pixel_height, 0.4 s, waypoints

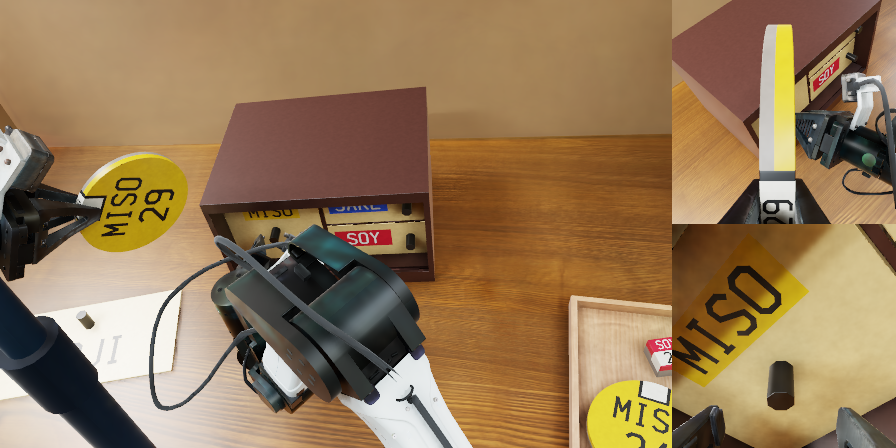R -193 604 558, -3 12 99, 69 72 -7, 47. L -332 380 437, 62 50 60, 63 15 -77, 12. Camera 700, -12 71 70, 99 16 0

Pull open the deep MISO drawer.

R274240092499499498499 L085212320500500500488
